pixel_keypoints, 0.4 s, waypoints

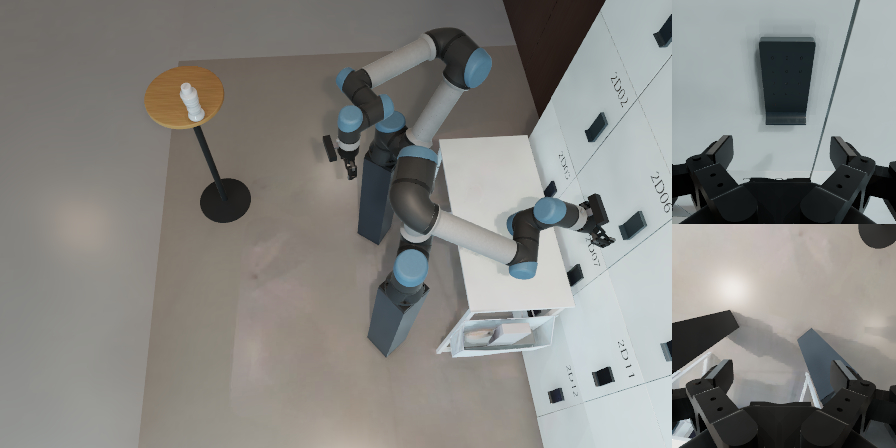R 40 -204 1814, -1 44 90, -27 -86 42, 85. L 850 11 1578, 86 18 48, 6 89 -45, 85. Camera 1838, 0 -45 -89

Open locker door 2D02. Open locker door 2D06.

R551392478560442469541416475 L747496498776529497766483497
